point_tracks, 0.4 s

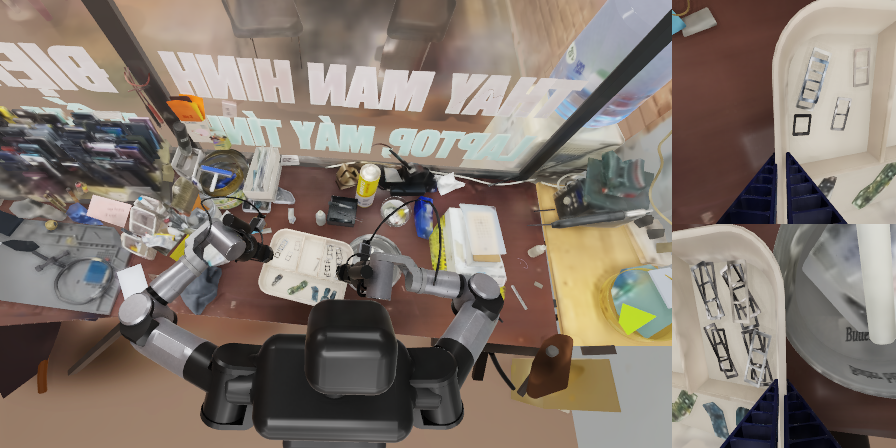R 35 181 1201, -29 10 95, 92 32 24, 7. L -235 118 1221, 28 24 93, 94 13 -32, 9. Camera 1322, 1 -33 -94
0: (358.6, 279.4, 1.086)
1: (342.7, 276.4, 1.198)
2: (349.9, 278.6, 1.204)
10: (250.2, 252.4, 1.109)
11: (271.5, 258.9, 1.216)
12: (264.1, 257.5, 1.225)

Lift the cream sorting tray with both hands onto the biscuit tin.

0: (378.4, 274.2, 1.093)
1: (361.2, 272.7, 1.204)
2: (366.5, 274.1, 1.209)
10: (268.1, 253.0, 1.109)
11: (286.6, 258.6, 1.218)
12: (281.3, 258.0, 1.224)
